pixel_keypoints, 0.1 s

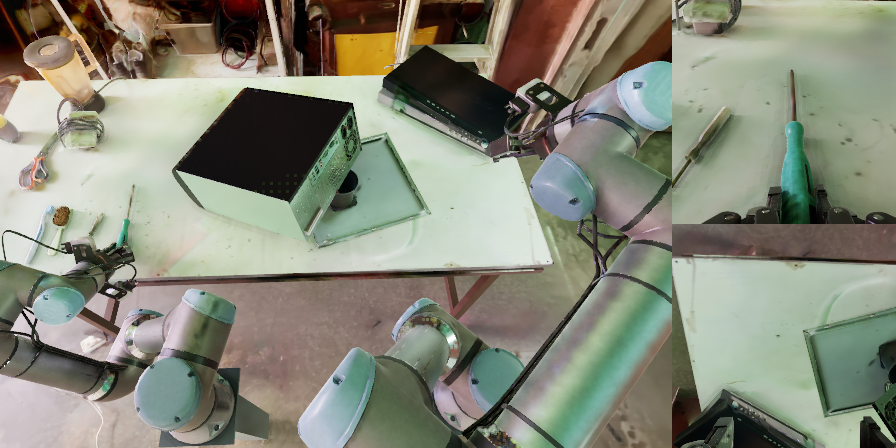R 344 -131 754, -6 4 100, -100 4 -6, 87. L -588 63 1081, -9 -34 94, 99 -10 6, 25. Camera 995, 1 -50 -86

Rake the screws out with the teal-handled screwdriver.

L253567450277533452269536453
